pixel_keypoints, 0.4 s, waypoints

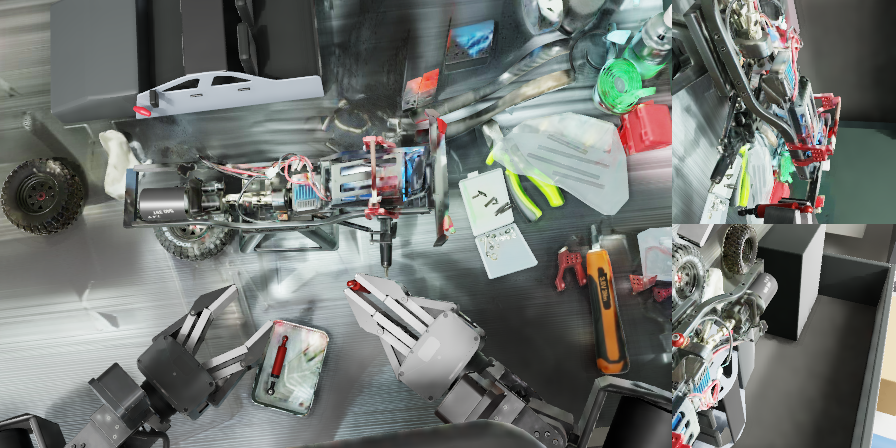R 29 68 686, -75 -58 32, 58 -81 -11, 11. L -96 97 749, 69 -65 33, 73 64 -24, 50. Camera 852, -7 -23 -97

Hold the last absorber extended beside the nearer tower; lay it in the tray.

R628718500522624506533599507 L303758494413672493365602495
